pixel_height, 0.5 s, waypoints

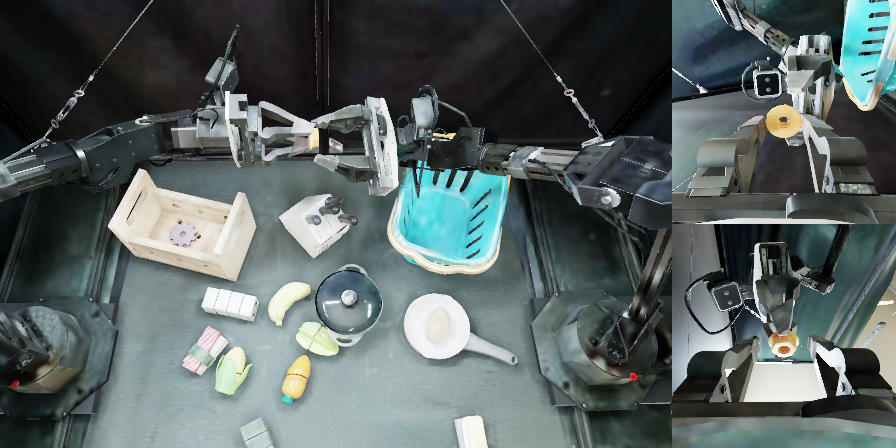R -15 550 407, -89 -42 -17, 12 15 -98, 48. L -33 538 406, 99 6 10, -7 98 16, 32. Camera 850, 1 90 44, 100 -1 0

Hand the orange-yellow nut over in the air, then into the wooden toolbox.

R365138296499500500501 L275146297498504527468
